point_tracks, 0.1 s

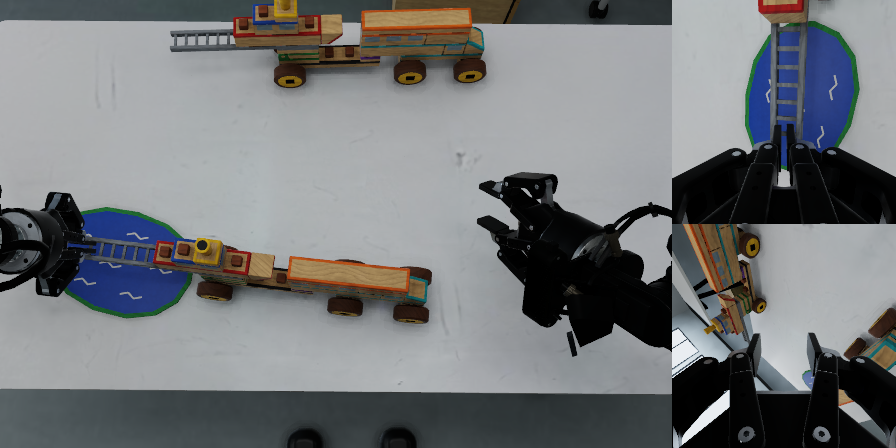R 189 -24 835, -50 -39 77, 3 88 47, 46. L -335 30 902, 14 7 99, -10 99 -6, 7. Camera 1005, 0 -26 -97
0: (562.2, 245.2, 0.742)
1: (490.7, 180.6, 0.819)
2: (486.8, 228.1, 0.850)
10: (33.0, 242.5, 0.784)
11: (84.3, 256.4, 0.901)
12: (86.7, 236.4, 0.903)

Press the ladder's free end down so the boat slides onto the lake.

0: (563.1, 244.6, 0.741)
1: (491.8, 179.1, 0.817)
2: (487.5, 227.3, 0.849)
10: (33.1, 242.3, 0.784)
11: (84.3, 256.1, 0.901)
12: (86.7, 236.8, 0.903)
